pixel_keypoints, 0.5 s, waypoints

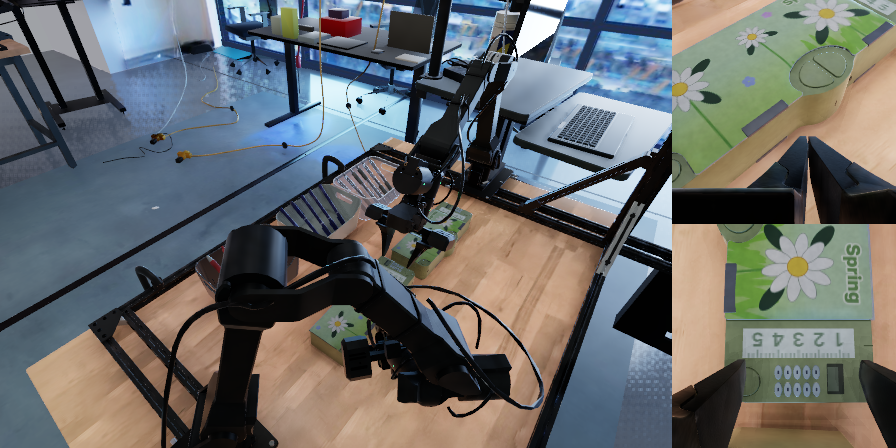R 132 71 781, -30 92 27, -79 -39 47, 56. L 93 199 644, -15 -2 99, 98 -12 15, 0. Camera 629, 0 -77 -64

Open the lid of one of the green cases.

R579483513575572509543547513 L565714539548673532539675532
